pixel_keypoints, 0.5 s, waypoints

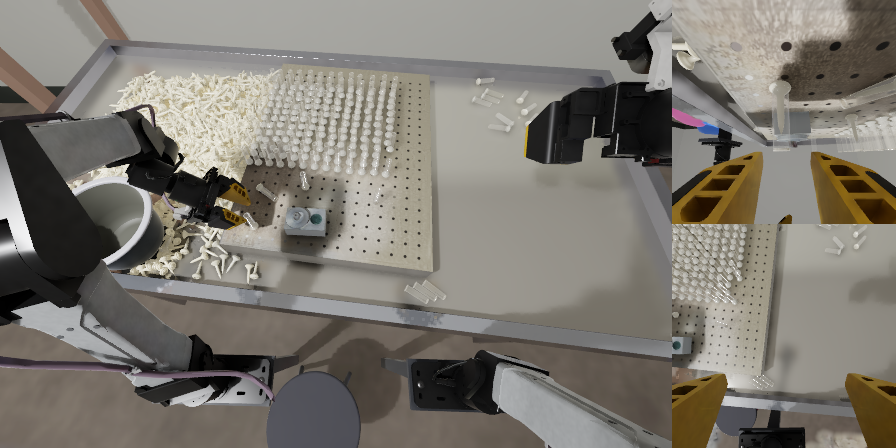R 288 -93 307, 3 -8 100, 100 3 -3, 94. L -197 -27 552, 71 34 62, 9 -91 40, 36. Camera 608, -1 -43 -90

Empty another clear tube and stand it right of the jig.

R878328499695381499794383499 L352454538414471532407509526
